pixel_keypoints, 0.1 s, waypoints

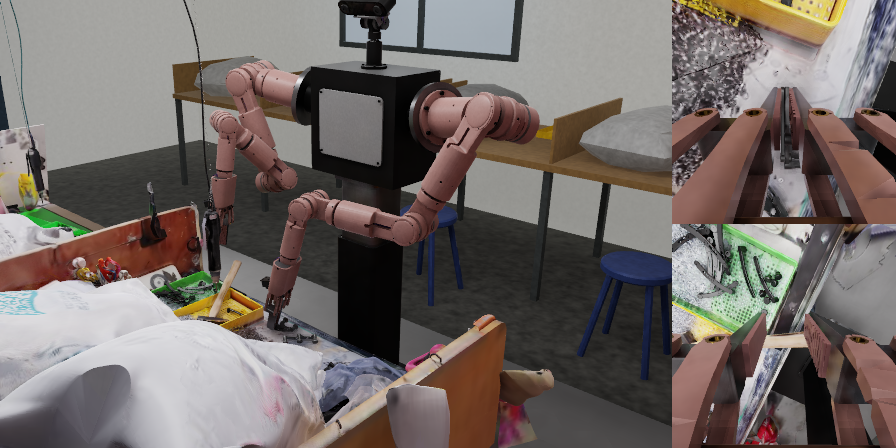R -327 49 1905, -12 95 28, 34 -22 91, 33. L -161 251 1732, -23 86 45, 45 -31 84, 6. Base. Camera 852, 0 -94 -34

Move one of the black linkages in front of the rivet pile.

R388465500381530502388524498 L448590500440644498436649502 B500500500
